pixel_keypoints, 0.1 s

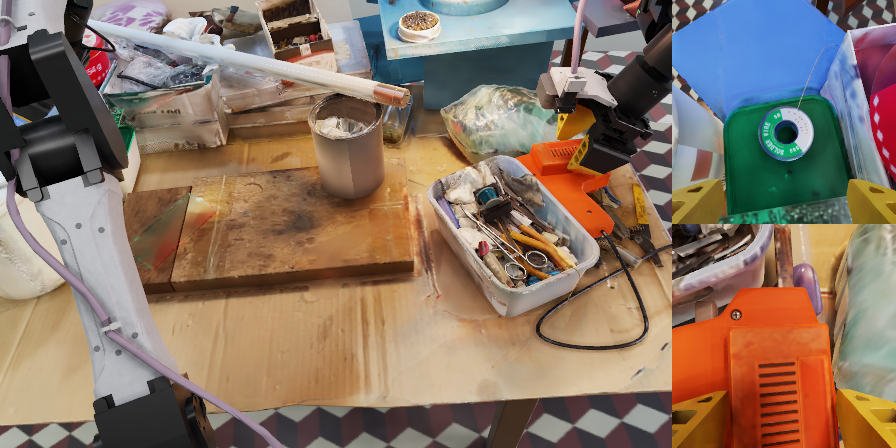R 313 -100 685, -40 56 73, 2 -79 62, 53. L -425 -181 738, -56 48 67, 11 -76 64, 61. Camera 573, -12 -64 -76

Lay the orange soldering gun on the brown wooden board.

R826253470751381491740331475 L223222500218289498193337502
